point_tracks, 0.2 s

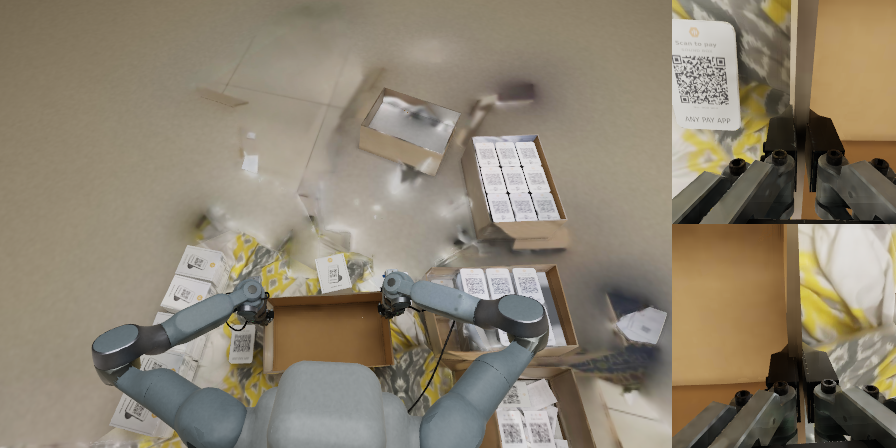R 191 347 1368, 1 54 84, 100 -4 1, 4. L -258 369 1358, 1 53 85, 100 -6 3, 5. Camera 1568, -1 -48 -88
0: (391.6, 306.6, 1.266)
1: (384.5, 318.1, 1.368)
2: (391.1, 317.8, 1.368)
10: (259.6, 314.0, 1.257)
11: (269.1, 324.5, 1.358)
12: (262.2, 325.0, 1.358)

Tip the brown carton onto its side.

0: (393.2, 311.2, 1.228)
1: (385.8, 317.4, 1.338)
2: (391.3, 317.1, 1.338)
10: (258.2, 317.8, 1.221)
11: (267.4, 323.3, 1.331)
12: (261.8, 323.5, 1.331)
